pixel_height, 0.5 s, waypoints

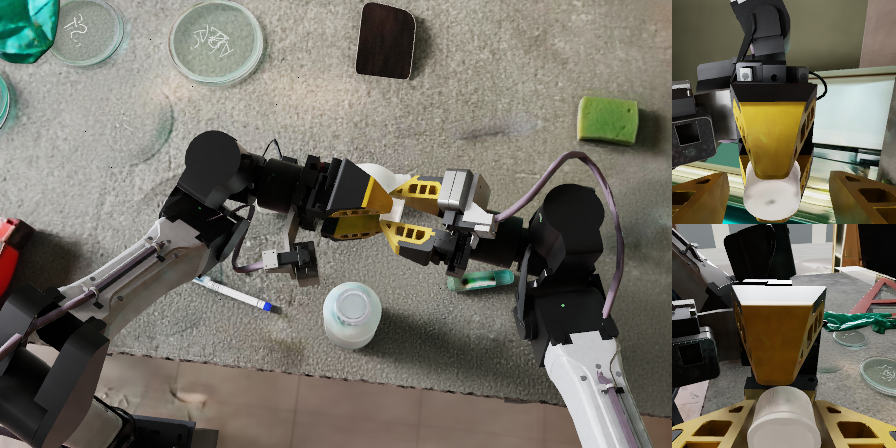R 64 758 226, -96 6 29, 29 2 96, 27. L 48 762 226, 96 -6 -29, 4 100 -6, 52. Camera 1049, 0 96 27, 100 0 0

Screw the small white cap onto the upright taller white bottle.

R395212291500500500486 L384210290502499499489
